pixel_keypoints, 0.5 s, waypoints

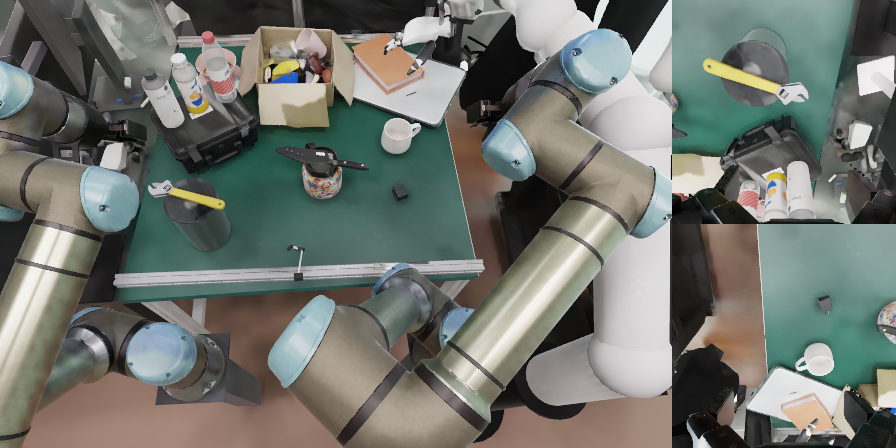R 317 -203 800, 0 -2 100, -100 3 0, 88. L -425 -163 796, -3 0 100, -100 4 -3, 88. Camera 1054, 0 -46 -89

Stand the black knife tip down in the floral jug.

R688322500682371501637322499
